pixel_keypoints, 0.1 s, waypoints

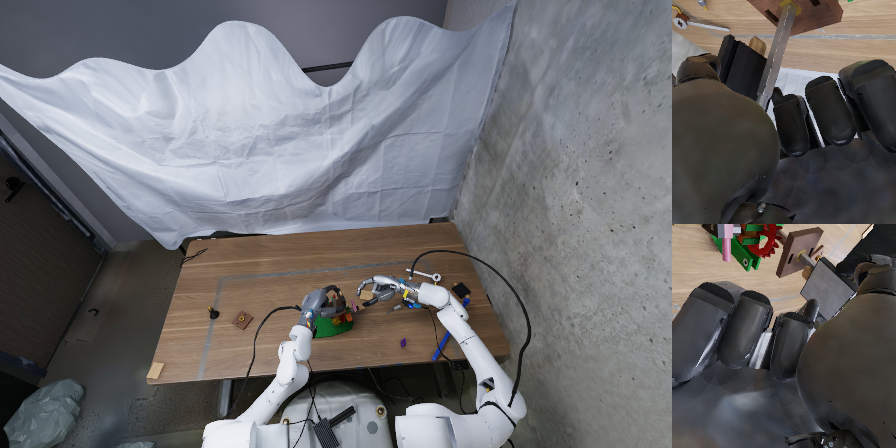R 101 283 1164, -68 72 15, 32 47 -82, 43, tips -73 -139 221, -72 -192 222, -31 -144 124, -10 -148 121, 4 -150 111. L 9 295 1193, 67 24 71, -41 -67 61, 57, tips -58 128 229, -57 199 230, -23 143 133, -4 147 129, 11 154 118. Camera 1311, -3 -66 -75

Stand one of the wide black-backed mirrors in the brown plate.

R549579500523602504531622496t500499500i501501500m500500500r500500500l500500500 L479613510499611499504622521i500500500m500500500l500500500
